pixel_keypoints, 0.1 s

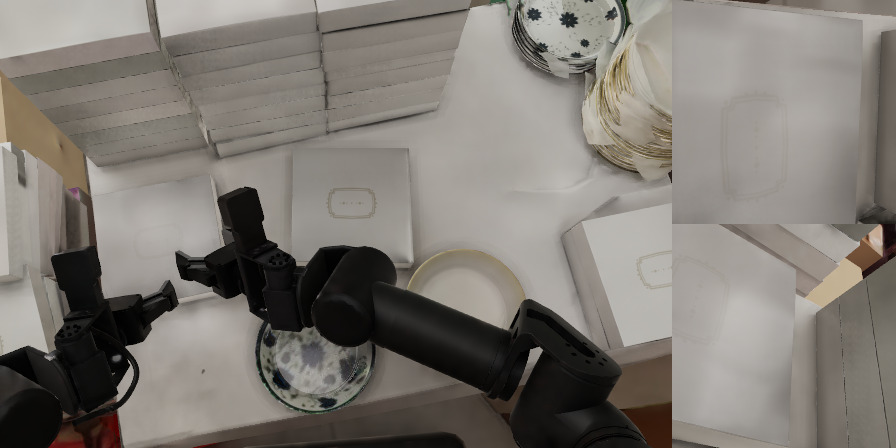R -200 37 928, -65 -24 72, 74 -39 54, 73. L -299 102 925, 1 -32 95, 98 -17 -7, 98. Camera 987, 0 -28 -96

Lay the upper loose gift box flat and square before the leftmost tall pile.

R412571498343555500393519497 L317703507367621508293642495
